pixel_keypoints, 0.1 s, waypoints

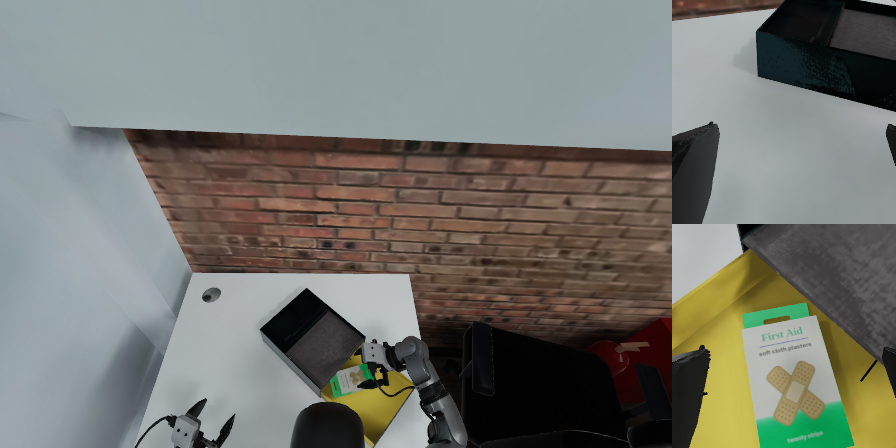R 64 402 927, -77 47 43, -7 -73 68, 80. L -284 448 805, 39 -45 80, 92 27 -30, 80. Camera 1051, 2 -68 -73

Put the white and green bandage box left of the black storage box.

R558690506530742514524688512
